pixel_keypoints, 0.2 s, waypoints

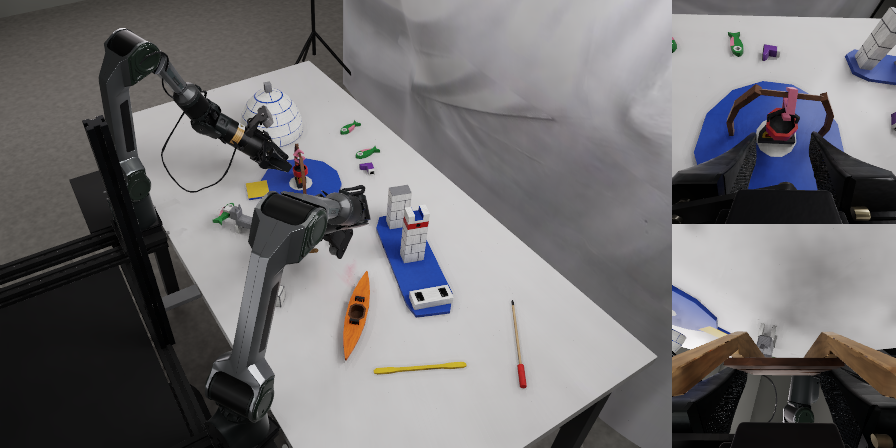R -107 18 1319, -63 20 75, -39 75 -53, 67. L -129 -154 1511, 78 41 47, 21 52 -82, 49. Camera 1009, 0 -73 -69

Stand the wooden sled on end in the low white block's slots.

R492470446461459446463514470 L407372500450417498446398502
